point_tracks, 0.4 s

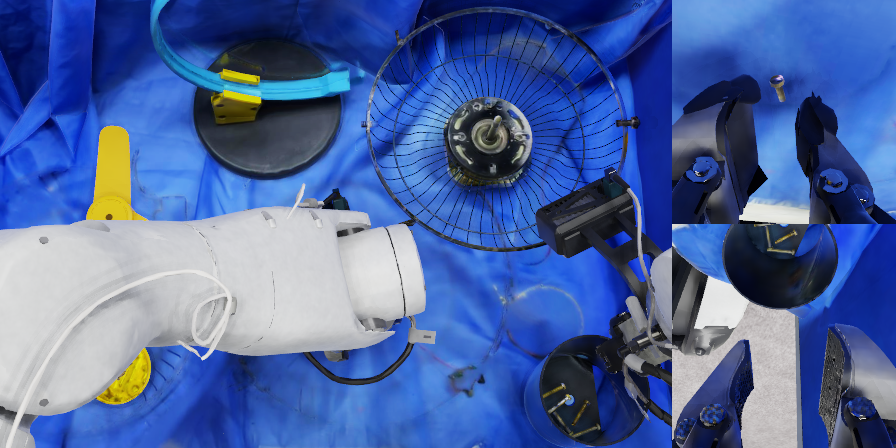R 249 99 770, 0 27 96, 89 -44 12, 35. L 18 116 998, 0 28 96, 97 -22 6, 16. Camera 1022, 0 -27 -96
0: (687.5, 319.0, 0.654)
1: (607.2, 358.3, 0.767)
2: (663.2, 328.1, 0.773)
10: (355.3, 310.5, 0.883)
11: (369.2, 327.5, 0.999)
12: (336.7, 335.1, 0.997)

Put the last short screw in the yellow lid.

0: (687.7, 319.1, 0.654)
1: (607.2, 358.4, 0.767)
2: (663.4, 327.9, 0.773)
10: (353.5, 309.6, 0.900)
11: (367.3, 325.6, 1.016)
12: (335.5, 334.6, 1.014)
